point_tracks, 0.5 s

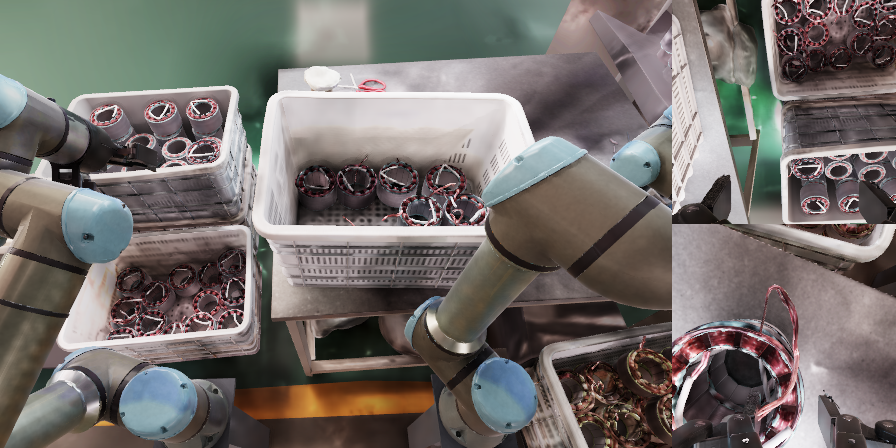R 647 -26 970, 2 55 84, -91 36 -21, 43. L -383 -108 736, 2 8 100, -100 0 2, 88. Camera 982, -2 -54 -84
0: (629.4, 182.0, 0.870)
1: (609.9, 208.7, 0.977)
2: (590.0, 217.8, 0.964)
10: (88.2, 148.1, 0.616)
11: (101.4, 166.1, 0.737)
12: (158.6, 165.7, 0.735)

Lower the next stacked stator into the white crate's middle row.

0: (620.8, 190.6, 0.896)
1: (603.6, 216.4, 1.001)
2: (582.5, 223.8, 0.991)
